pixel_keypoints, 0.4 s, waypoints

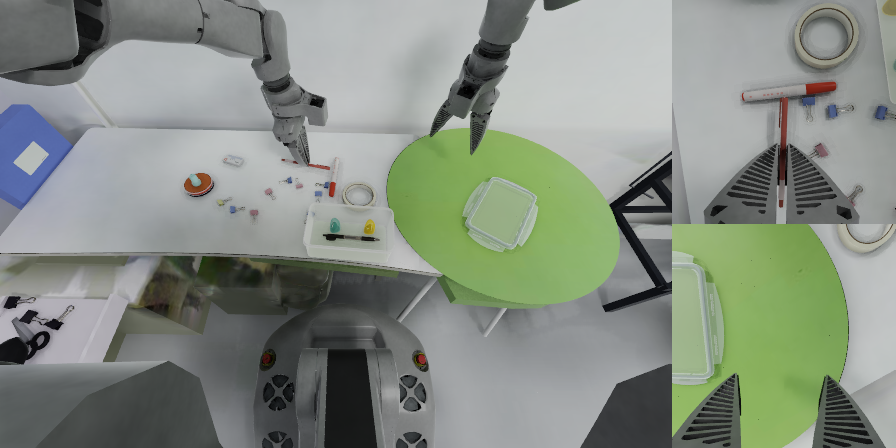R 318 -226 738, 6 47 88, -80 -50 32, 106. L -89 -181 780, 13 49 86, -23 86 -45, 9. Base. Head 0 57. Camera 607, 0 -54 -84

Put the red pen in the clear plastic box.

R632320500639392498594362502 L457346473468402479470394474 B500500500
